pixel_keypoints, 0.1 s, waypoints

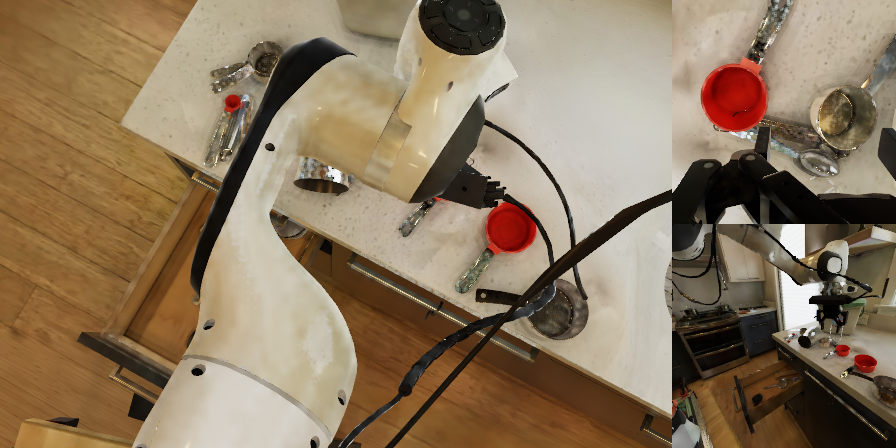R 100 -104 809, 1 17 99, -96 -26 5, 71. Camera 884, 1 -19 -98

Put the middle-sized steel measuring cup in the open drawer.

R585323510607387508538361507
